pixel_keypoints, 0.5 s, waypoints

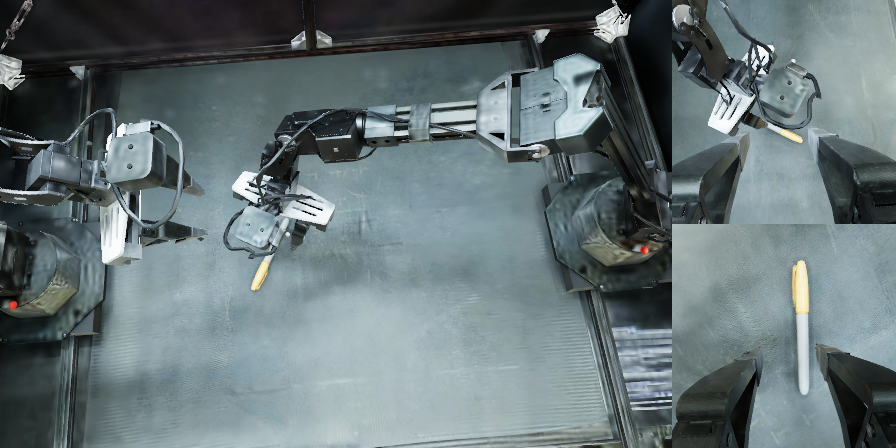R -92 26 842, -16 68 72, -92 -36 13, 42. L -172 -16 635, 71 17 68, 9 94 -33, 47. Camera 863, -1 -33 -94

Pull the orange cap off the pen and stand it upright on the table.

R444460568454544562419523561 L261450500361517501361446499
